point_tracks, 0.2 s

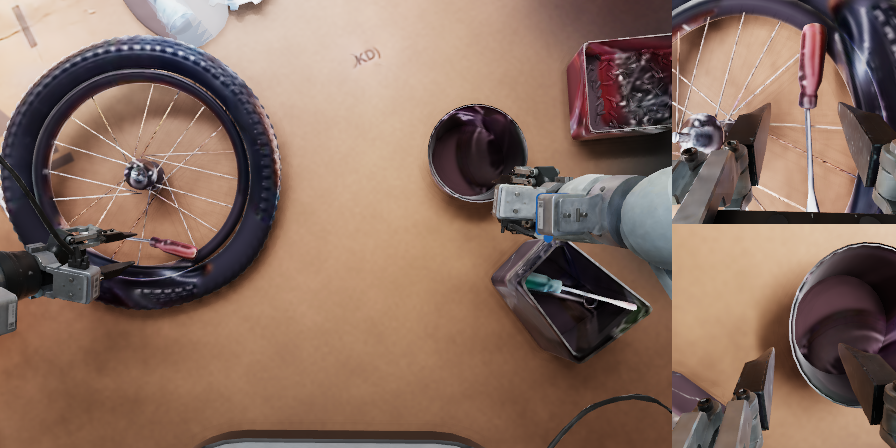R 238 -39 731, -26 -12 96, 0 -99 -12, 45. L -306 38 729, 48 -15 86, -17 95 26, 43. Camera 847, 0 -9 -100
0: (551.9, 204.2, 0.616)
1: (495.9, 219.3, 0.735)
2: (497.7, 175.6, 0.726)
10: (49.6, 267.8, 0.626)
11: (127.8, 269.2, 0.738)
12: (130.5, 229.1, 0.721)

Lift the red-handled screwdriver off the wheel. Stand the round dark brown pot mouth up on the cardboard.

0: (547.7, 204.2, 0.623)
1: (492.9, 219.4, 0.742)
2: (494.5, 175.8, 0.734)
10: (55.1, 265.7, 0.632)
11: (130.2, 267.7, 0.745)
12: (134.0, 228.7, 0.729)
